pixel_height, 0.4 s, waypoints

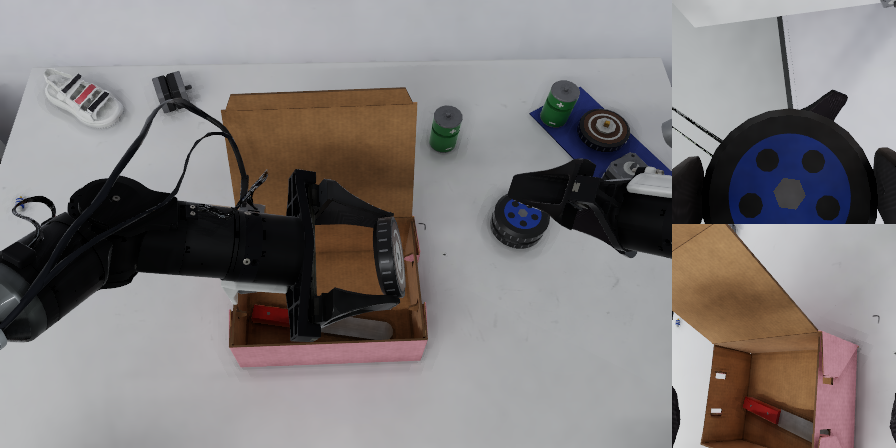R 188 475 289, -63 57 53, 71 70 9, 87. L 27 470 231, 92 39 8, -4 -11 99, 70. Camera 706, -2 87 49, 100 2 0

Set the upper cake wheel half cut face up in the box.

R519231251491500523501 L397263264489505486459
